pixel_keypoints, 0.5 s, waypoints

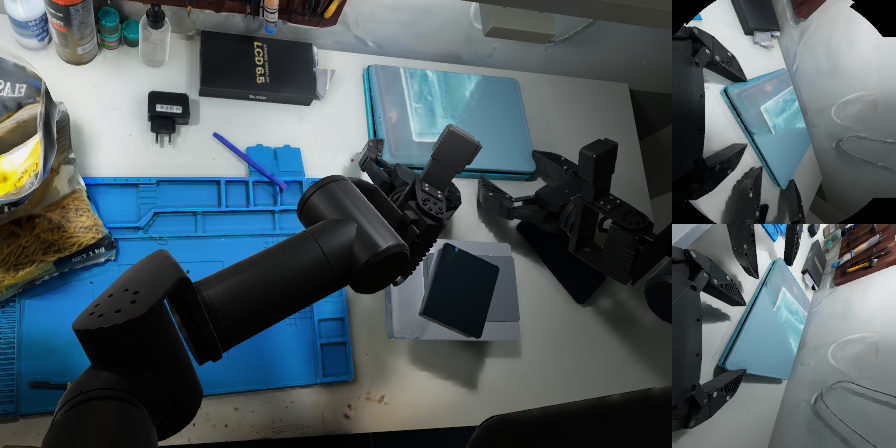R 265 -98 1016, -52 -50 69, 85 -39 35, 108. L 115 -99 969, 11 -47 87, 87 48 14, 108. Camera 863, 29 -26 -92

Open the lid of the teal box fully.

R738428444648386452716347443 L605413438641398443570333446
